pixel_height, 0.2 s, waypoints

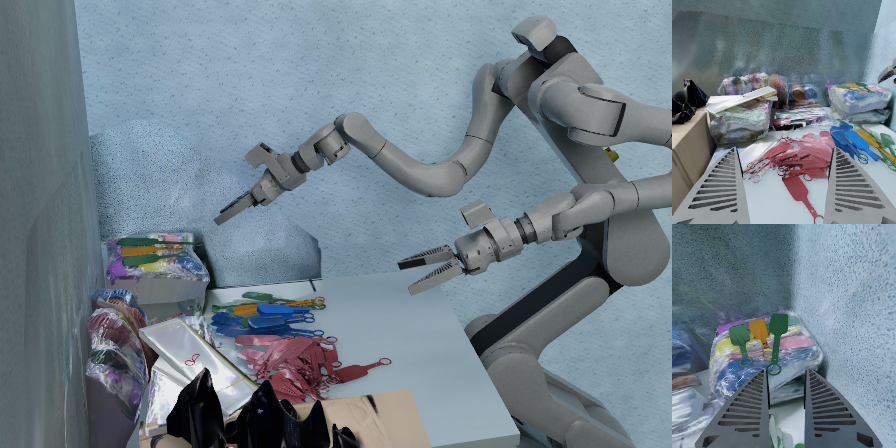R -282 660 1871, -80 59 13, 13 -3 99, 48. L 148 658 1488, -93 37 -9, -8 2 100, 119. Camera 900, 0 34 94, 100 0 0

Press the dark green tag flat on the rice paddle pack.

R224216238500501498501
